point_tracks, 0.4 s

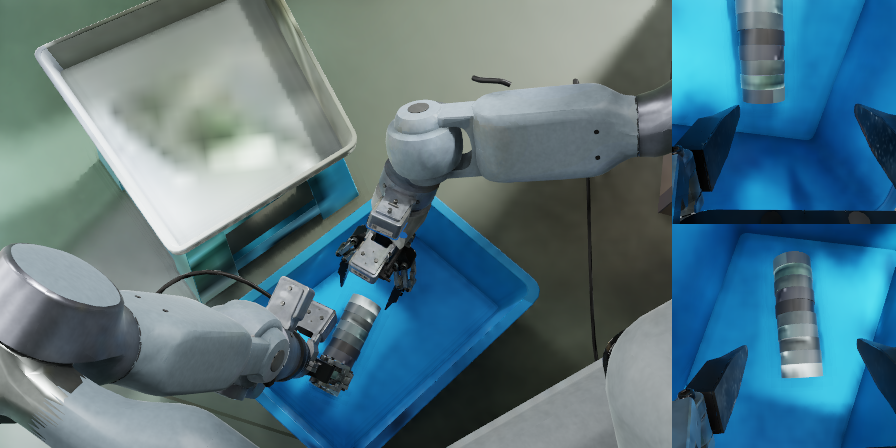R 43 103 1235, -23 69 69, -88 -45 16, 72. L -14 208 1207, 31 26 92, 85 35 -38, 74. Camera 1380, 0 -29 -96
0: (386.9, 239.2, 1.152)
1: (392.9, 308.6, 1.227)
2: (337.5, 279.8, 1.242)
10: (297.4, 359.2, 1.097)
11: (354.7, 381.9, 1.189)
12: (299.4, 354.9, 1.225)

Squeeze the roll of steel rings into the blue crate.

0: (386.5, 234.7, 1.132)
1: (392.7, 305.7, 1.207)
2: (335.5, 276.2, 1.221)
10: (298.0, 353.7, 1.077)
11: (356.6, 376.7, 1.169)
12: (300.0, 348.8, 1.205)
